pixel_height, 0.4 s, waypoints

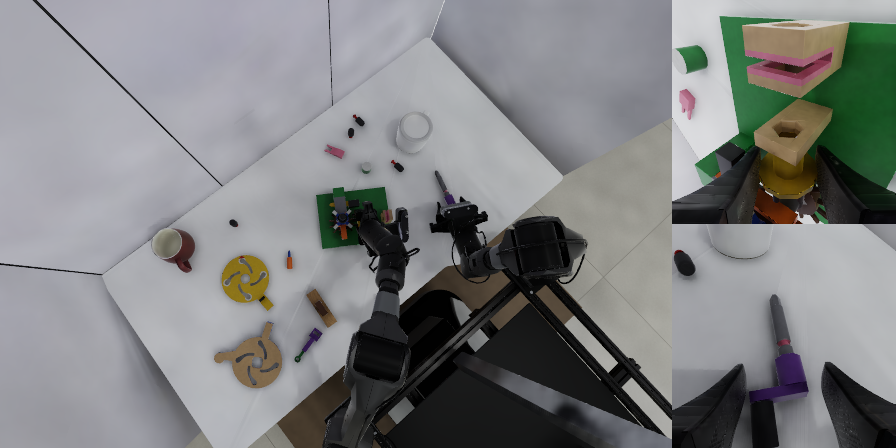R 313 985 253, -6 58 82, 97 -17 19, 55. L 66 973 207, -28 81 52, 12 56 -82, 39. Camera 1022, 0 98 20, 100 0 0

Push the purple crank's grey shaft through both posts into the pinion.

R449206021500500502501 L361220048500500500489
